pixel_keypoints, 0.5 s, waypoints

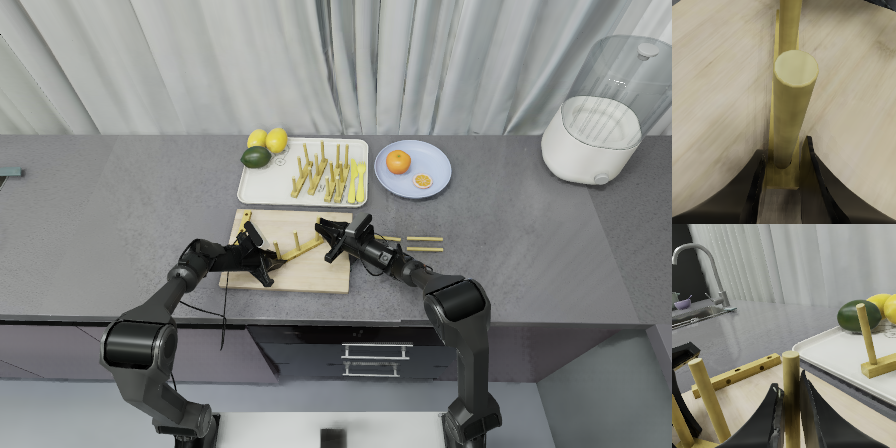R -37 4 1023, -85 -43 30, 52 -60 61, 8. L -147 91 1037, 62 8 78, 52 70 -48, 18. Camera 942, -3 -56 -83

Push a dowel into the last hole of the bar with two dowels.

R525541498481513505485504497 L405554501444561505440551497
